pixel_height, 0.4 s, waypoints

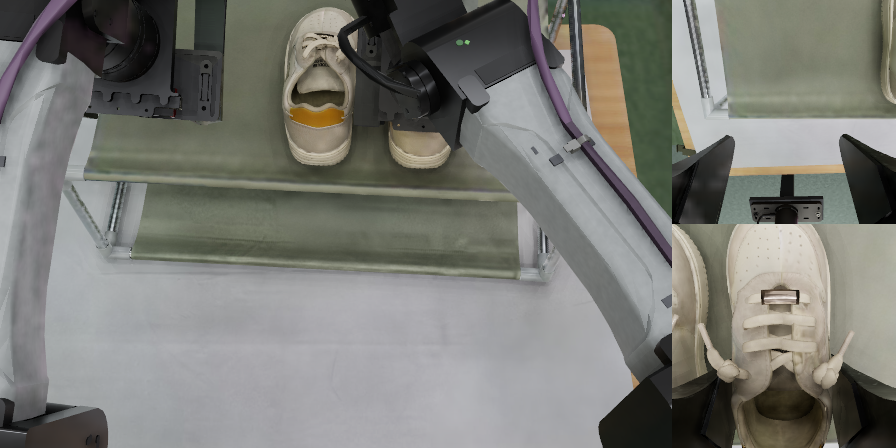R 64 656 430, 7 78 62, 100 -2 -9, 64. L -164 576 382, -1 88 47, 100 4 -6, 86. Camera 864, -2 90 43, 100 2 0

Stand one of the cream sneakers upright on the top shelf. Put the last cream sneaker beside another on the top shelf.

R423103212501500502459 L146107290499500500501
